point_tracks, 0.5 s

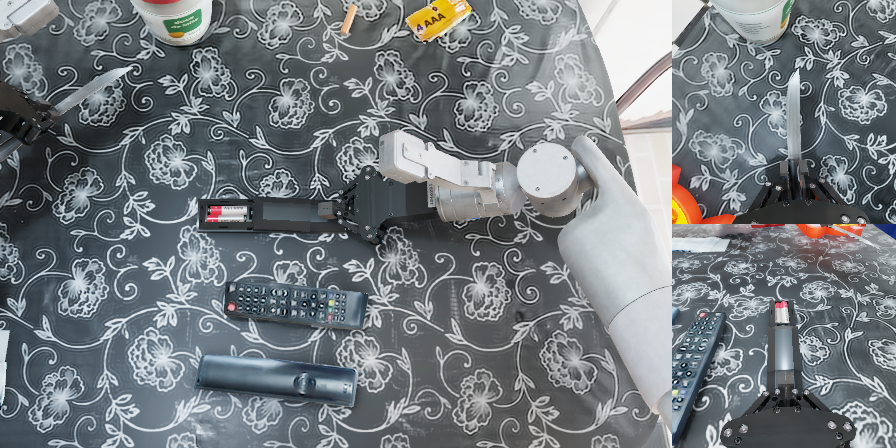R -8 -16 895, -92 11 37, -1 -96 27, 0. L -333 -126 862, 29 -5 96, 69 70 -17, 11. Camera 878, 3 -29 -96
0: (427.3, 197.8, 0.851)
1: (329.1, 218.5, 0.893)
2: (329.0, 202.3, 0.898)
10: (-36.8, 102.6, 0.748)
11: (52.1, 122.4, 0.860)
12: (34.9, 104.0, 0.865)

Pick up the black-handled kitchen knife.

0: (429.4, 203.6, 0.859)
1: (332.9, 225.2, 0.902)
2: (332.9, 209.2, 0.908)
10: (-19.1, 143.1, 0.806)
11: (58.8, 145.2, 0.918)
12: (46.7, 135.8, 0.921)
